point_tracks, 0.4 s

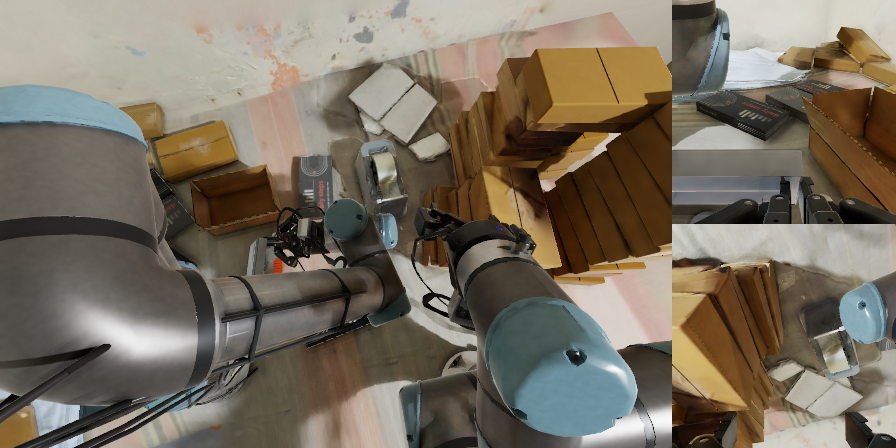R 202 -15 463, 19 -37 91, -97 -22 11, 87. L -172 48 724, -91 11 40, 3 -94 33, 10. Camera 761, -3 -37 -93
0: (480.2, 247.7, 0.354)
1: (494.2, 221.7, 0.457)
2: (427.1, 207.6, 0.469)
10: (309.8, 239.0, 0.676)
11: (269.1, 237.3, 0.729)
12: (267.8, 248.8, 0.719)

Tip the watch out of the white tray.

0: (480.1, 247.8, 0.354)
1: (494.1, 221.7, 0.457)
2: (427.1, 207.6, 0.469)
10: (310.6, 238.7, 0.676)
11: (269.6, 238.9, 0.726)
12: (268.7, 246.5, 0.720)
